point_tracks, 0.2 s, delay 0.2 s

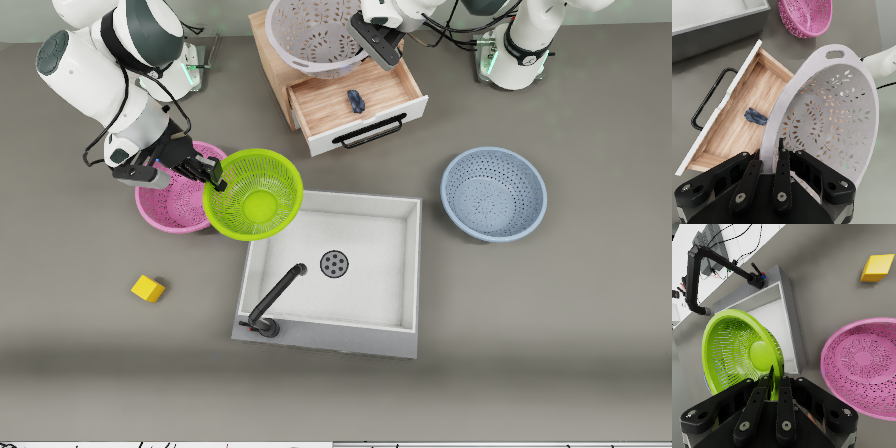R -243 -82 826, 43 45 78, -84 -11 53, 11. L 63 -394 920, -35 6 94, -73 -64 -23, 15. Camera 1026, -4 -34 -94
0: (175.8, 150.3, 0.733)
1: (224.1, 185.1, 0.818)
2: (213.9, 184.3, 0.834)
10: (387.3, 26.5, 0.808)
11: (357.6, 48.2, 0.916)
12: (368.4, 59.4, 0.924)

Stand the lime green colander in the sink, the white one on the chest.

0: (208.5, 166.0, 0.774)
1: (249.8, 198.0, 0.861)
2: (243.2, 197.2, 0.872)
10: (372.9, 6.7, 0.819)
11: (350.7, 29.0, 0.932)
12: (356.0, 36.3, 0.936)
